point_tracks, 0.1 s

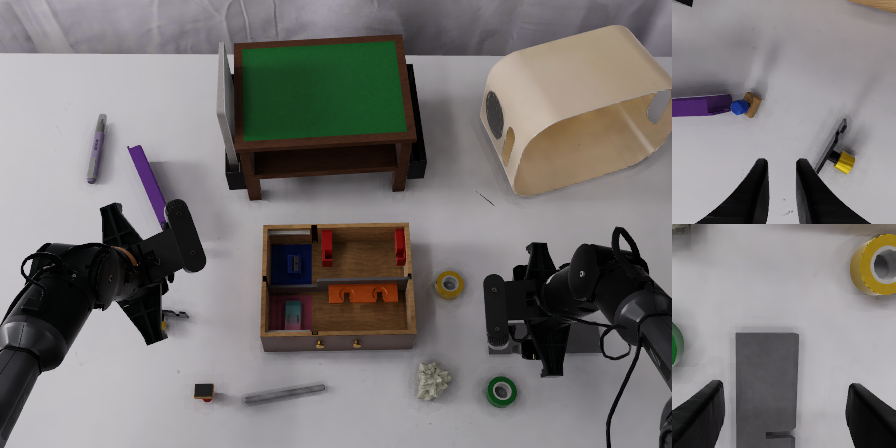R 238 126 964, -19 34 92, -2 -94 34, 67. L -222 59 906, 8 5 100, 34 94 -8, 14. Camera 972, 0 -45 -89
0: (562.5, 298.6, 0.853)
1: (522.5, 354.5, 0.949)
2: (515.7, 288.8, 0.979)
10: (118.2, 273.8, 0.787)
11: (159.5, 285.4, 0.905)
12: (150.4, 259.1, 0.908)

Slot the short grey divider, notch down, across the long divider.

0: (568.4, 295.5, 0.866)
1: (524.3, 359.5, 0.950)
2: (515.7, 296.4, 0.988)
10: (118.1, 272.3, 0.786)
11: (159.4, 283.6, 0.905)
12: (150.2, 257.0, 0.907)
